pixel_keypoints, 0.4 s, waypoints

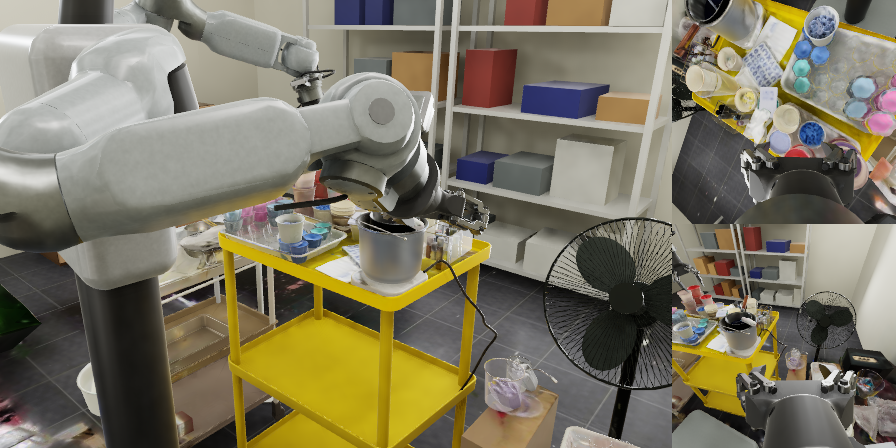R 147 5 755, 39 29 88, 89 13 -44, 89. L -22 -161 1488, 25 94 24, -94 18 28, 89. Camera 536, 0 -94 -34

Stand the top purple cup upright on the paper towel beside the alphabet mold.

L457338534447406536484399541
